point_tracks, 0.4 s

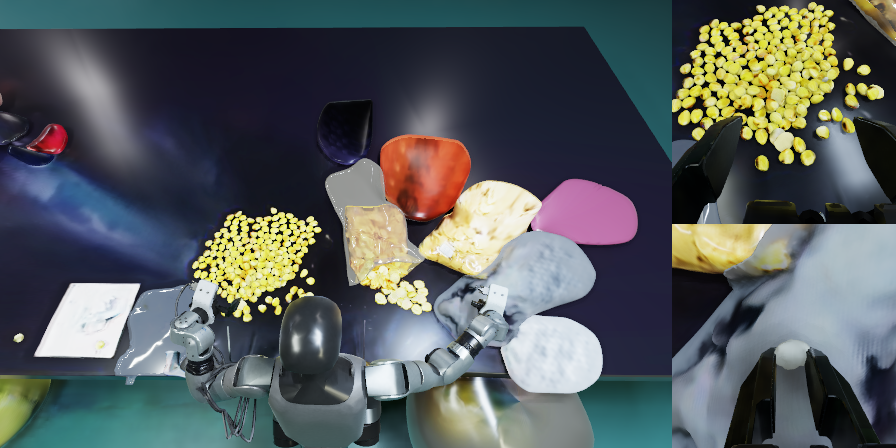R 453 242 1093, 23 -18 96, 94 30 -17, 18. L -311 199 1004, 32 -32 89, 92 32 -22, 82. Camera 1127, -1 -53 -85
0: (491.6, 320.3, 0.978)
1: (477.9, 301.1, 1.096)
2: (490.5, 305.4, 1.089)
10: (196.9, 318.6, 0.897)
11: (241.1, 301.4, 0.993)
12: (210.2, 288.4, 1.015)

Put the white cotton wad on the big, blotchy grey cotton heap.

0: (492.9, 321.9, 0.976)
1: (477.3, 302.3, 1.096)
2: (494.7, 308.1, 1.086)
10: (196.8, 318.6, 0.897)
11: (241.1, 301.4, 0.993)
12: (210.1, 288.4, 1.015)
